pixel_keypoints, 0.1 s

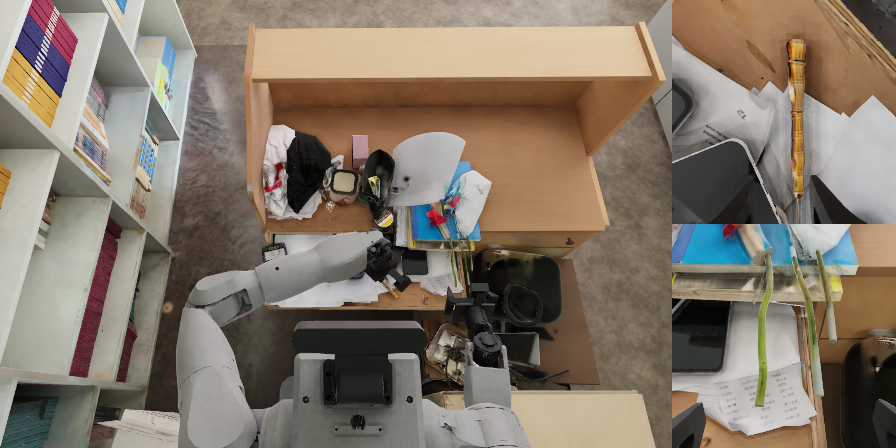R 366 188 1250, 0 -57 82, 100 -1 0, 89. L 143 153 1350, 18 47 86, -73 65 -21, 29. Camera 1351, -1 -39 -92

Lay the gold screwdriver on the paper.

R639647500610599500646599500 L543557508542587507551574506
